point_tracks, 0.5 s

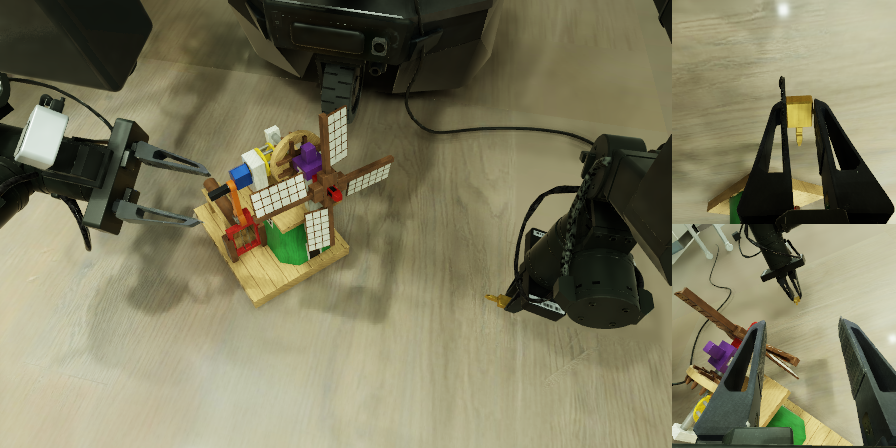R -139 -28 461, 98 22 -5, -22 96 -18, 44. L 226 96 614, -19 55 81, -27 77 -58, 15. Camera 642, 0 -58 -82
0: (72.7, 168.6, 0.467)
1: (200.2, 163.6, 0.467)
2: (181.6, 227.1, 0.455)
10: (566.6, 252.0, 0.517)
11: (511.7, 311.3, 0.604)
12: (513.3, 287.7, 0.624)

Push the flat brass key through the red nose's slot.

0: (72.8, 168.6, 0.467)
1: (200.5, 163.2, 0.467)
2: (181.7, 227.6, 0.455)
10: (564.8, 240.7, 0.502)
11: (494.3, 289.2, 0.595)
12: (500.4, 278.5, 0.606)
